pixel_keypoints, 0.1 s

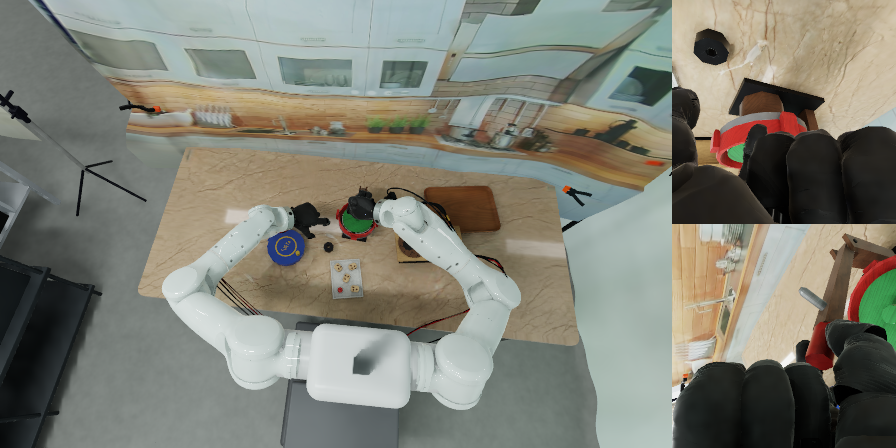R 82 -74 1195, 11 -25 96, 98 19 -6, 16, tips -23 -120 185, -8 -148 196, -24 -119 108, -11 -113 98, 0 -120 88. L -72 18 1301, 19 56 81, 66 -68 32, 45, tips -53 124 202, -42 175 198, -32 128 106, -16 126 95, -5 130 83. Camera 1332, 1 -40 -92

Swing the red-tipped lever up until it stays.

R524458491523453494528454494t500500500i500500500 L475476494488496494478511496t500500500i500499500
